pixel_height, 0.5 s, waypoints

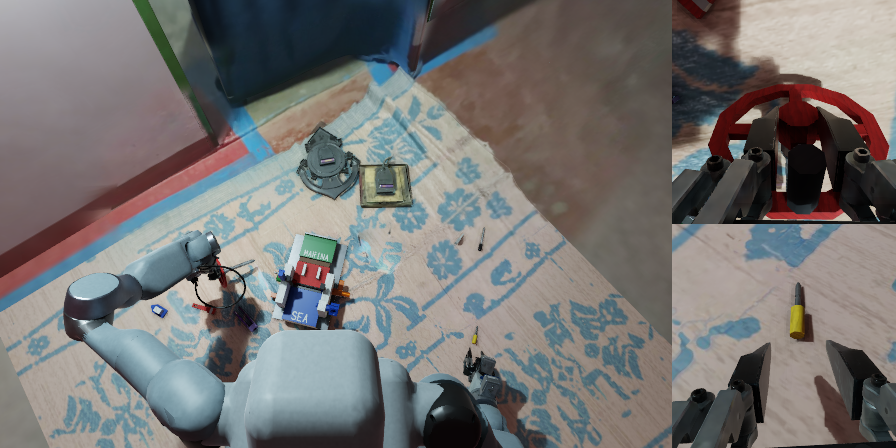R 460 1502 101, 20 71 68, 96 -1 -27, 39. L -418 1459 356, -7 100 -1, -47 -2 88, 24. Camera 1555, 0 94 35, 100 0 0

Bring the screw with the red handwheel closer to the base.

R476352054500500500501 L255245199537474466476
